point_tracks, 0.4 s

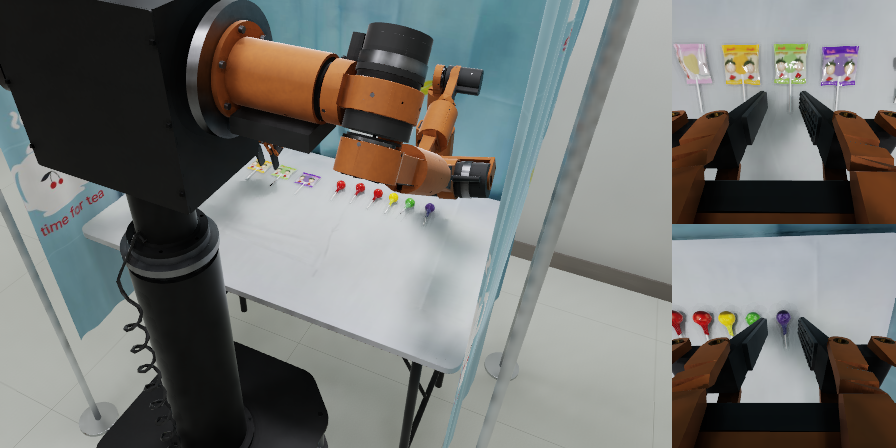R 243 -94 1426, 8 67 74, 90 27 -34, 36. L -186 -170 1546, 11 61 79, 90 28 -34, 37. Camera 902, 1 -78 -63
0: (433.9, 151.1, 1.338)
1: (421.0, 184.4, 1.436)
2: (442.1, 190.0, 1.417)
10: (259.3, 130.3, 1.452)
11: (277.6, 165.0, 1.536)
12: (259.9, 160.0, 1.556)

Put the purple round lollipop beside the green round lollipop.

0: (434.6, 137.8, 1.304)
1: (421.1, 172.8, 1.403)
2: (443.4, 178.5, 1.383)
10: (259.4, 130.2, 1.452)
11: (277.8, 165.0, 1.536)
12: (259.8, 159.9, 1.556)
